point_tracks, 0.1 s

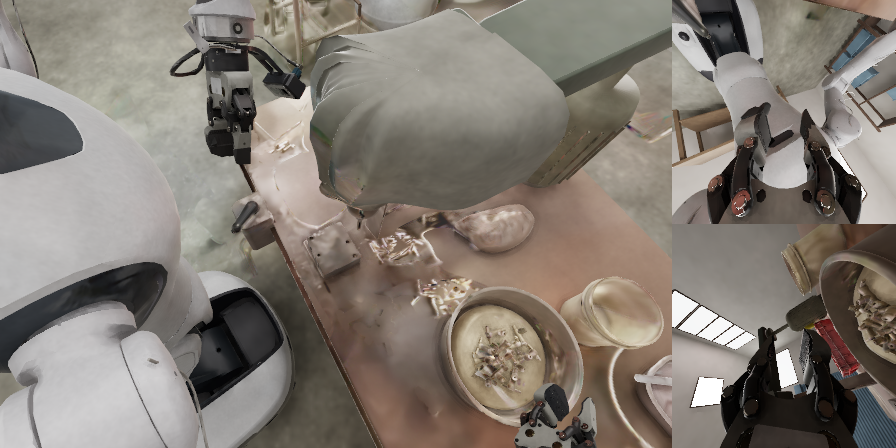R 361 266 523, 71 -56 41, -45 9 89, 35. L -150 -106 520, -3 90 44, 66 35 -67, 35. Camera 771, 0 -43 -90
0: (537.2, 468.1, 0.473)
1: (595.0, 406.9, 0.499)
2: (556.3, 393.7, 0.548)
10: (227.9, 65.4, 0.467)
11: (245.0, 157.3, 0.501)
12: (227.9, 149.6, 0.538)

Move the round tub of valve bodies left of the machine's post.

0: (539.3, 460.2, 0.471)
1: (598.7, 405.1, 0.501)
2: (558.7, 389.2, 0.548)
10: (234.3, 93.6, 0.482)
11: (249.6, 181.1, 0.516)
12: (229.0, 172.6, 0.547)
